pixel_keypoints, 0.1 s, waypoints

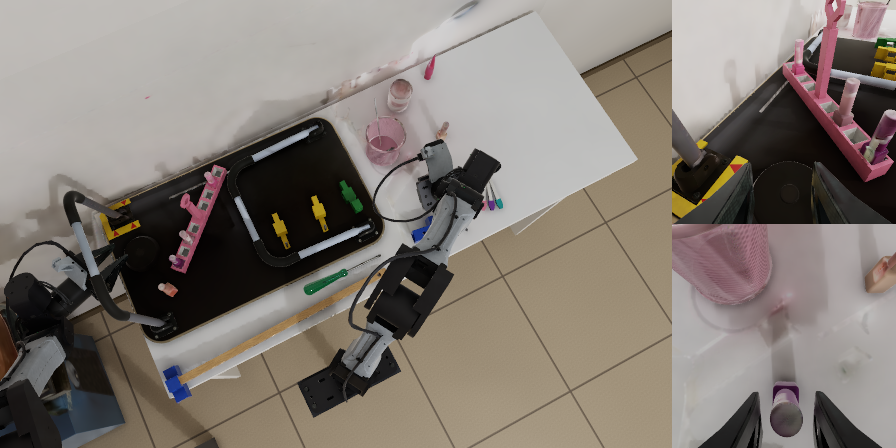R 206 -98 1252, -21 -30 93, 93 -36 10, 32. L -460 63 1173, 59 -67 45, 79 59 -16, 36. Camera 1249, 0 -26 -97

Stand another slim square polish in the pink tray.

R613454500581440500602428500 L235607500292559499271532500
